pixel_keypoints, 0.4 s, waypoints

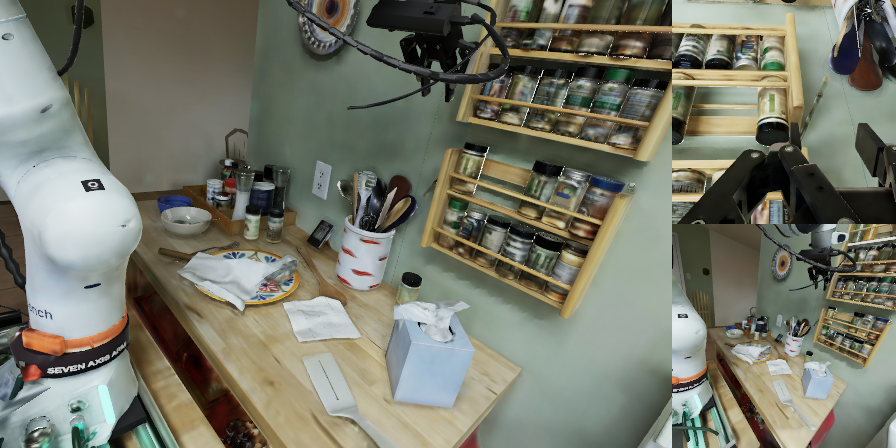R 186 -241 666, 20 68 71, -71 -40 58, 46. Camera 514, 17 -91 -37

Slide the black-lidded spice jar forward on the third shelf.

R659184447681289454642281466
